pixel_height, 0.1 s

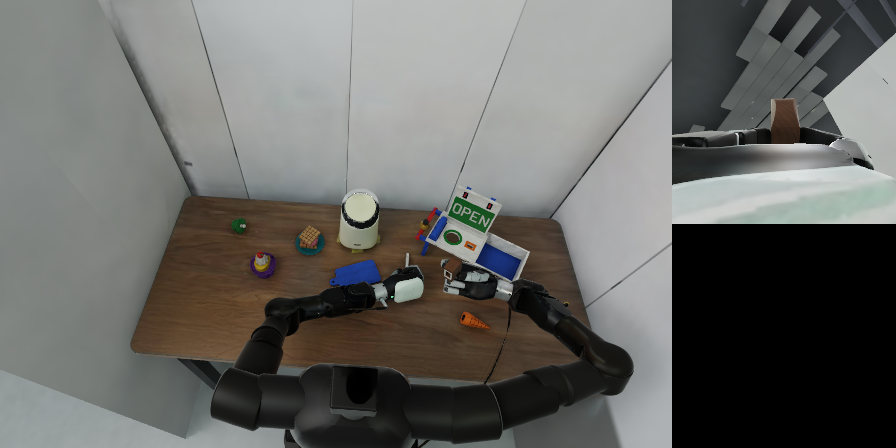R 285 857 447, -51 -82 -24, -70 24 67, 23, tips -42 134 169, -41 182 164, -32 123 100, -54 126 97, -74 129 93. L 231 1146 600, 15 51 85, 99 0 -17, 33, tips 11 126 179, 13 182 175, 16 127 110, 35 129 106, 53 131 102. Camera 1165, 0 82 57, 100 0 0

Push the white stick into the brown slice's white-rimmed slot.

R453272308500500500477t500500500i500500500m500500500 L406271013500500500489t500503499i500495499
